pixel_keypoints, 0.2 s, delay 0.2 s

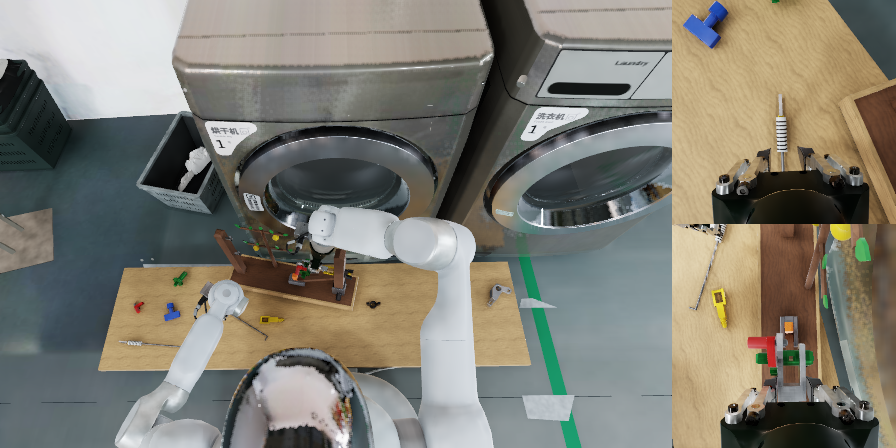R -71 137 1259, -17 45 88, 20 -85 48, 30. L -374 297 1364, -24 32 92, 49 -78 40, 30. Camera 1491, -2 -47 -88

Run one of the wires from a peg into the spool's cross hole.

R483542500477569506479559494 L392622514398618514387640512
